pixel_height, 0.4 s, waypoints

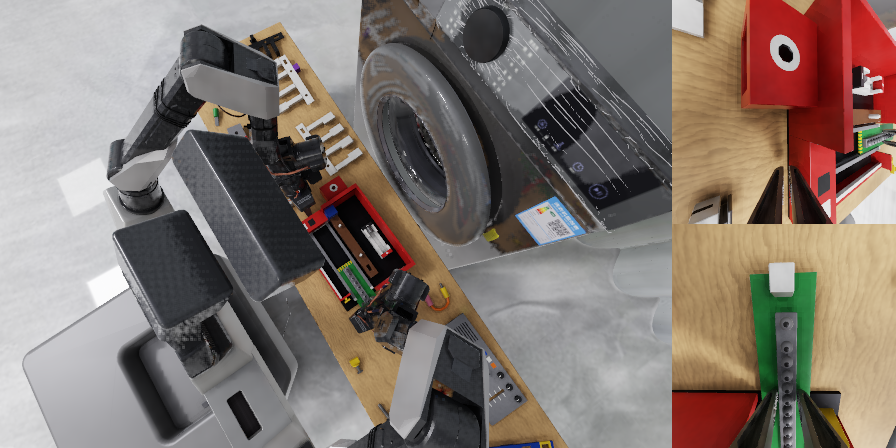R 78 801 1, -12 97 22, -83 2 -55, 13. L -74 802 221, 28 87 -41, 48 -50 -72, 0. Camera 1167, 0 97 23, 100 0 0

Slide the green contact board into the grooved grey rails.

R353278366500500499487 L307213364
